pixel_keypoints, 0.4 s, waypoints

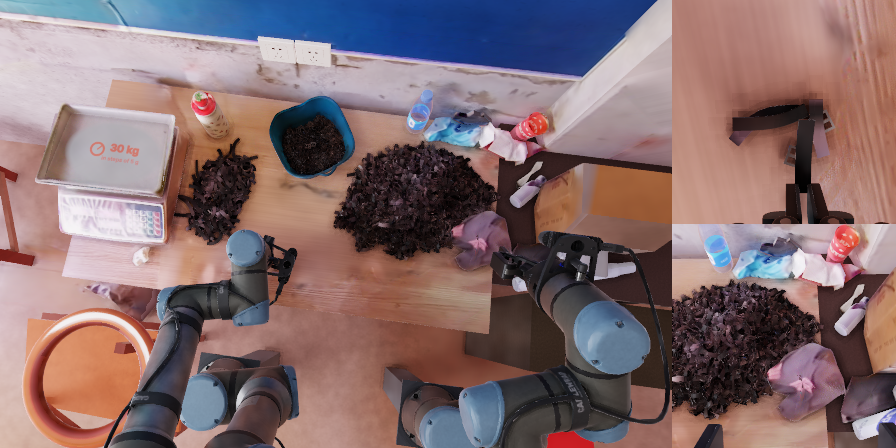R 351 56 836, 7 -29 95, 99 13 -3, 87. L -188 107 1212, 0 21 98, -30 93 -20, 8. Camera 1254, 0 -21 -98

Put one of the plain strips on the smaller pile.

R712585500658540500719551500 L420547468427562472429551470
